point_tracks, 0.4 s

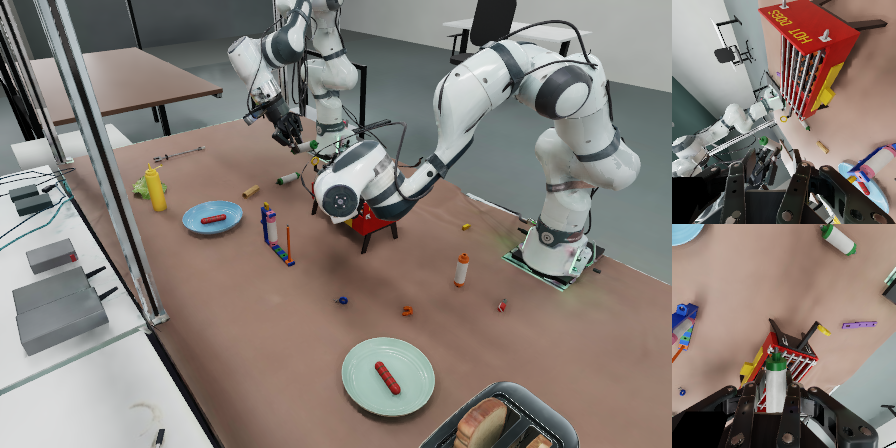R -119 -251 1378, 47 75 46, 42 -65 63, 27. L -27 -136 1168, -9 -26 96, -38 90 21, 48. Camera 806, 0 -84 -55
0: (279.2, 114.1, 1.322)
1: (295.5, 150.4, 1.363)
2: (302.4, 142.5, 1.393)
10: (329.7, 181.7, 1.053)
11: (321.5, 185.7, 1.176)
12: (330.9, 162.7, 1.161)

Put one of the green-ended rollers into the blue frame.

0: (282.6, 121.3, 1.299)
1: (308.0, 151.6, 1.337)
2: (311.7, 147.2, 1.345)
10: (330.0, 181.6, 1.053)
11: (321.8, 185.6, 1.175)
12: (331.2, 162.7, 1.161)
